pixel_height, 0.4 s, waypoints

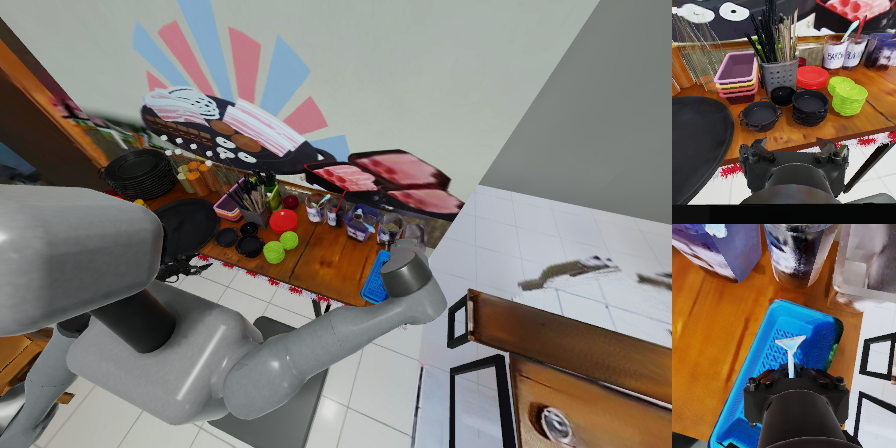R 249 964 474, 1 97 24, 100 1 -7, 11. L -580 893 499, 43 59 68, 85 0 -53, 89. Camera 1018, 0 79 62, 100 0 0

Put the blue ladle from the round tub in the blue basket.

R386273029499536499489
